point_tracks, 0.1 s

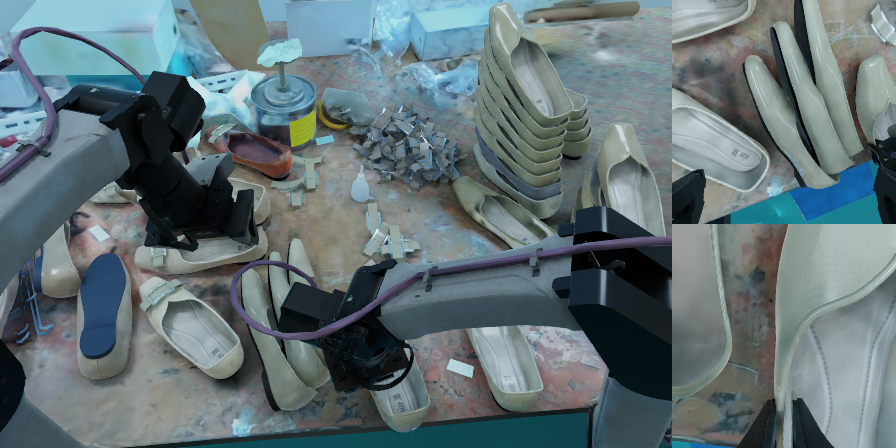R 42 214 704, 5 48 88, 94 -31 12, 7. L -156 22 652, 29 51 81, 96 -10 -28, 89. Camera 728, 0 -64 -77
0: (364.9, 349.1, 0.599)
1: (355.9, 372.8, 0.703)
2: (373.1, 366.5, 0.706)
10: (171.5, 190.6, 0.554)
11: (257.7, 236.7, 0.636)
12: (186.8, 243.6, 0.667)

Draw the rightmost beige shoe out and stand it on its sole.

0: (369.0, 355.2, 0.605)
1: (368.1, 375.9, 0.710)
2: (380.6, 371.0, 0.711)
10: (171.6, 191.3, 0.555)
11: (258.1, 236.9, 0.637)
12: (186.7, 243.9, 0.668)
